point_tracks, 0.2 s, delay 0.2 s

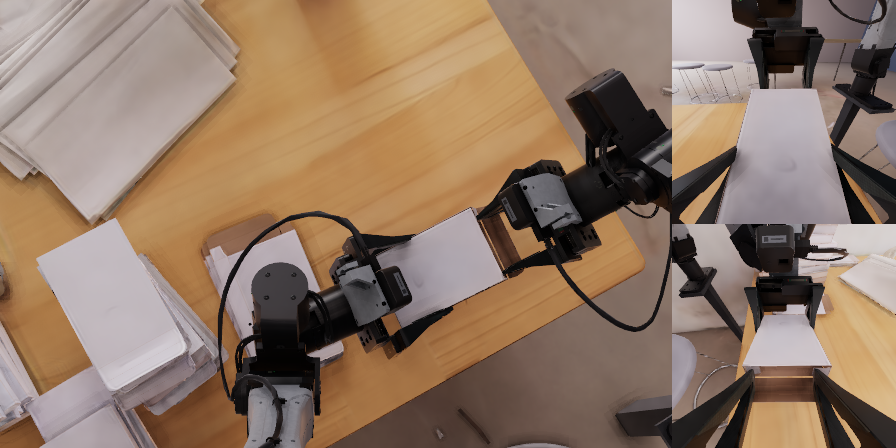R 178 18 1171, -77 46 45, -41 -89 20, 62. L 96 58 1196, 90 -36 25, 41 89 -20, 86. Camera 1264, 0 -20 -98
0: (599.0, 188.1, 1.117)
1: (518.6, 275.1, 1.163)
2: (484.8, 207.2, 1.179)
10: (324.8, 317.9, 1.166)
11: (443.9, 320.1, 1.185)
12: (402.5, 233.4, 1.207)

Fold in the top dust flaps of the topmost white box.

0: (597.2, 189.0, 1.116)
1: (515.4, 275.1, 1.160)
2: (482.2, 207.2, 1.176)
10: (324.3, 317.9, 1.166)
11: (442.7, 318.6, 1.186)
12: (402.5, 234.5, 1.207)
